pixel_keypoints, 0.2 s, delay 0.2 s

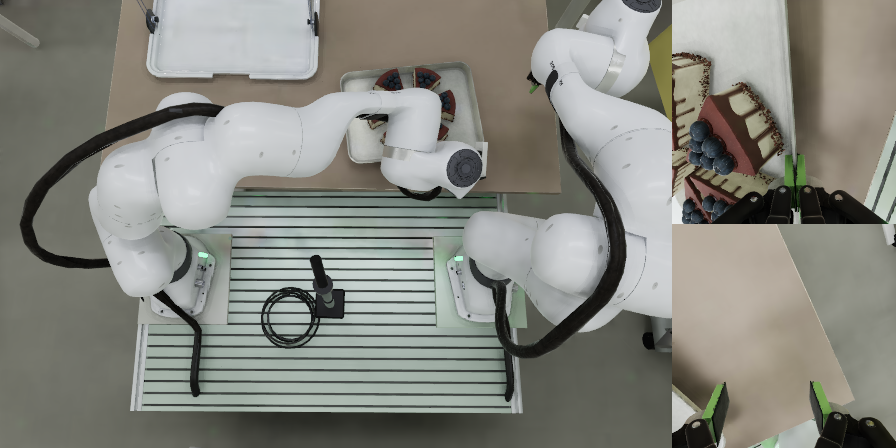R 500 -302 1092, 0 21 98, 88 47 -10, 74. L 210 -166 1147, -5 -20 98, 10 97 20, 5. Camera 1148, 0 -21 -98

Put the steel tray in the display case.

R735269500693298500728322500 L578402501568403500568392502
